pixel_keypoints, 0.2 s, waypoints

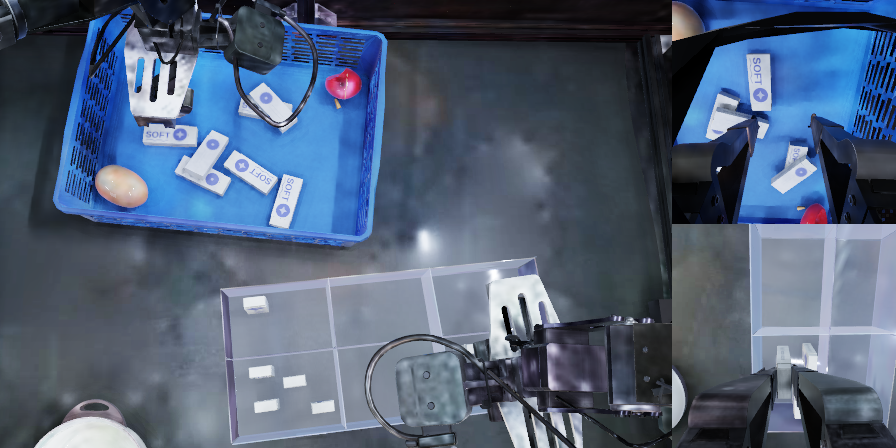R 134 140 587, -19 26 95, -13 -96 24, 8. L -170 -143 702, -4 25 97, 4 -97 25, 39. Camera 729, 4 -24 -97

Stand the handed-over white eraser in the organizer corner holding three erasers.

R714724500650748502646715499 L317213500345261501340343499
